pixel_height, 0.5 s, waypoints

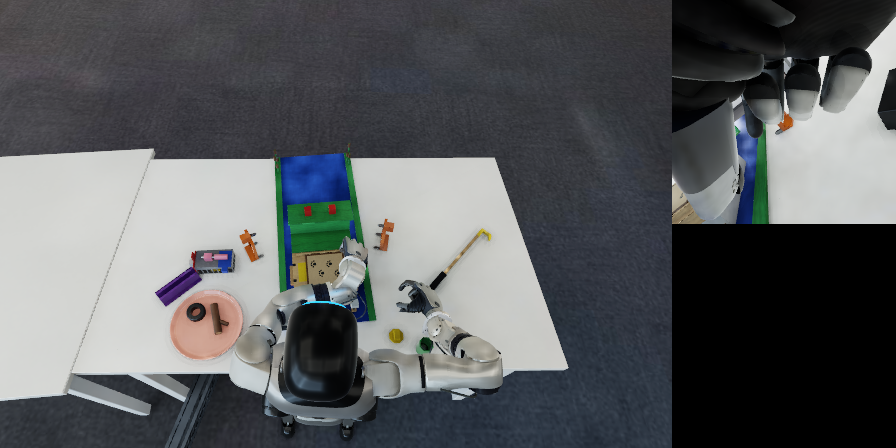R 190 1024 393, -70 70 14, -20 -1 -98, 35, tips -14 -74 125, -14 -121 125, -1 -83 78, 13 -85 73, 29 -88 66. L 63 1037 495, 0 100 0, 28 0 96, 28, tips 20 70 134, 19 110 132, 19 80 82, 32 83 74, 44 86 63. Camera 1119, 2 86 51, 100 -2 0

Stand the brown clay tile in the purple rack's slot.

R401297095500500500504t500500500i500500500 L351264080500500500472t502511496i501490496
